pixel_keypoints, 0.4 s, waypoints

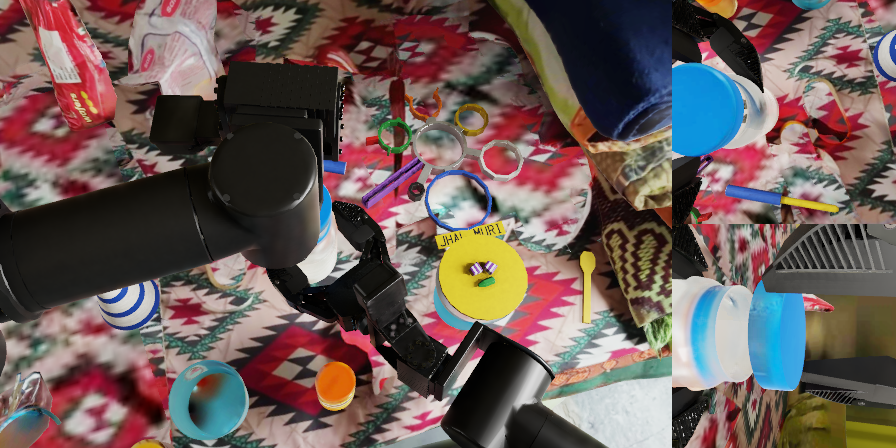R -53 -3 798, -61 -67 43, 79 -58 21, 74. L -43 -17 725, 0 36 93, 8 -93 35, 77. Camera 865, 0 -35 -94

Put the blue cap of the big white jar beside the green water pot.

R516592500444513505476479495 L411397506425433496426497516
